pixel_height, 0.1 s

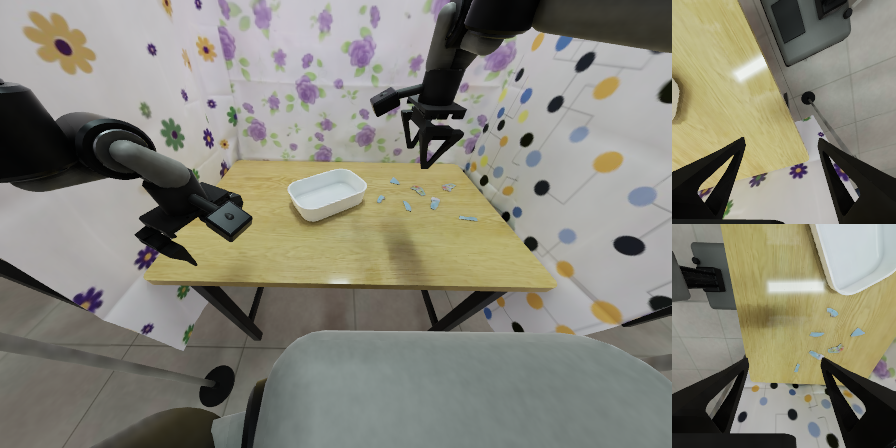R 172 172 378, 1 100 0, -3 0 100, 89. L -224 273 220, -1 100 0, -42 0 -91, 89. Base. Camera 426, 1 71 70, 100 -1 0

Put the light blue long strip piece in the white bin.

R418152254500500500499 B509501500
